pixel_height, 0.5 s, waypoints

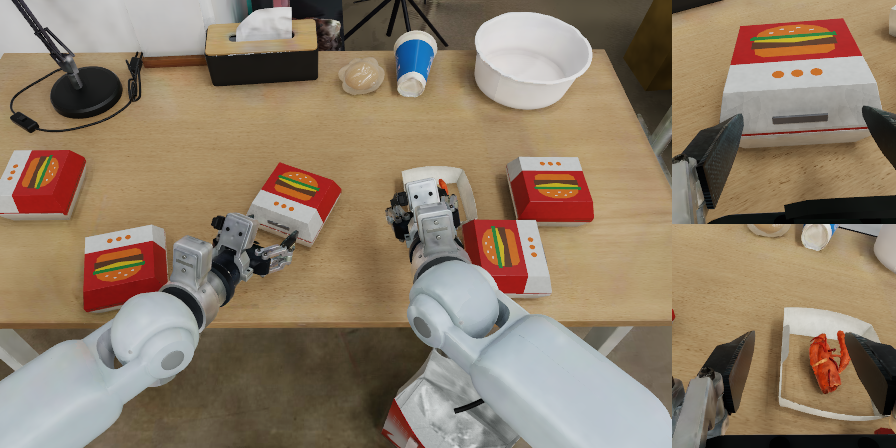R 125 660 529, 0 44 90, 97 -20 10, 61. L -105 696 491, 37 43 83, 91 0 -41, 76. Camera 761, -1 82 58, 100 1 0

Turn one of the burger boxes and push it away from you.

R416193101500500500499 L289211053499490501499
